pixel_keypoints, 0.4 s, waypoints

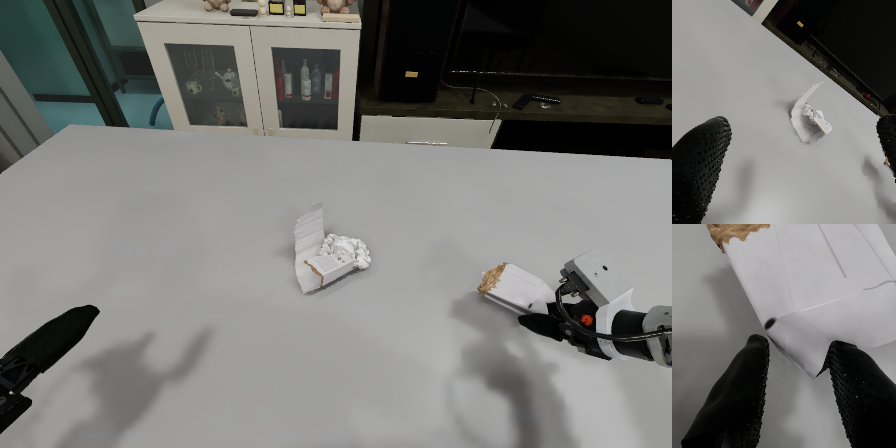R 285 130 454, -38 8 92, 88 -27 39, 30. L -263 98 317, 36 -57 74, 73 -32 -60, 77. Camera 451, 3 -72 -70

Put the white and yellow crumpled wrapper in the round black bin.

R715697429609622429635603426 L260681761388577593376592651
